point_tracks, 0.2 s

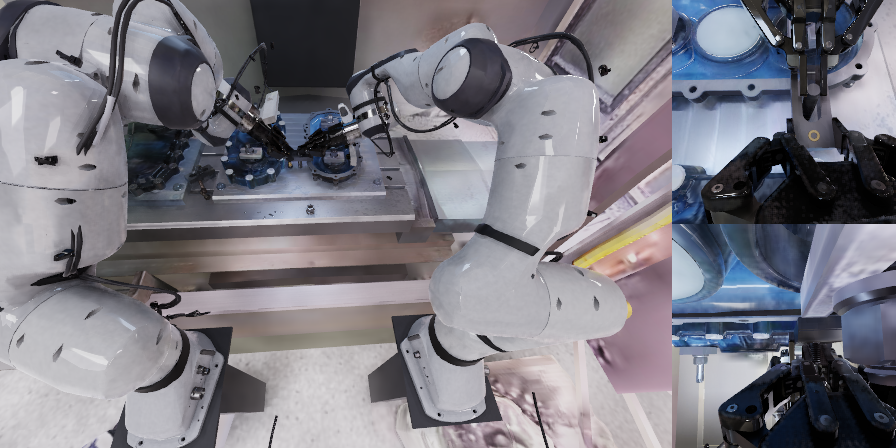R -121 -263 926, -92 27 27, 7 81 -58, 14. L -165 -250 938, 61 42 67, 7 81 -58, 41. Camera 683, 5 -58 -81
0: (333.0, 137.5, 0.893)
1: (301.9, 146.8, 0.936)
2: (301.9, 153.0, 0.916)
10: (263.7, 132.5, 0.857)
11: (290.0, 160.2, 0.920)
12: (290.4, 149.0, 0.955)

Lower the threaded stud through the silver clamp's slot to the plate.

0: (332.9, 137.7, 0.894)
1: (301.9, 144.5, 0.944)
2: (301.9, 155.9, 0.908)
10: (263.7, 133.0, 0.858)
11: (289.9, 157.0, 0.933)
12: (290.1, 153.1, 0.945)
